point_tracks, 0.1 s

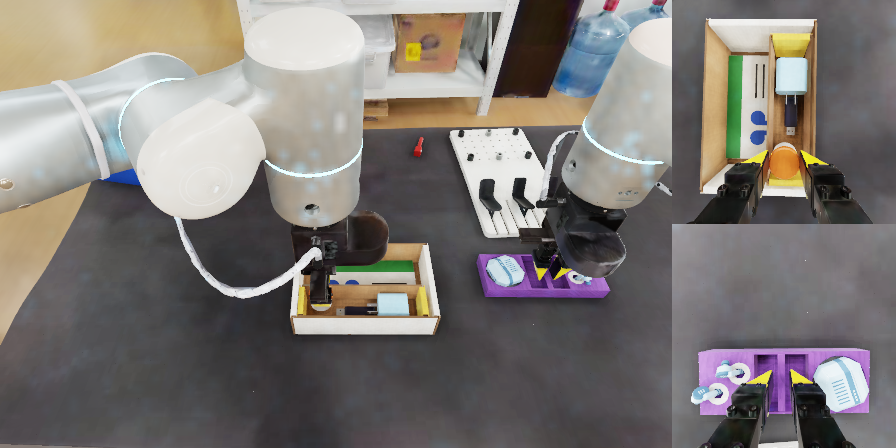R 336 73 690, 1 67 74, -100 -1 2, 18. L -22 96 626, 2 67 75, 0 75 -67, 34. Camera 595, -1 -67 -75
0: (577.3, 218.8, 0.601)
1: (558.6, 269.8, 0.690)
2: (534.4, 269.5, 0.691)
10: (316.9, 237.4, 0.536)
11: (320.6, 307.2, 0.607)
12: (321.6, 275.2, 0.644)

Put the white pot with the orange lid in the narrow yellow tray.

0: (575.9, 221.8, 0.603)
1: (551.7, 272.2, 0.692)
2: (539.1, 272.1, 0.692)
10: (316.2, 240.4, 0.538)
11: (319.9, 313.6, 0.605)
12: (321.1, 274.2, 0.650)
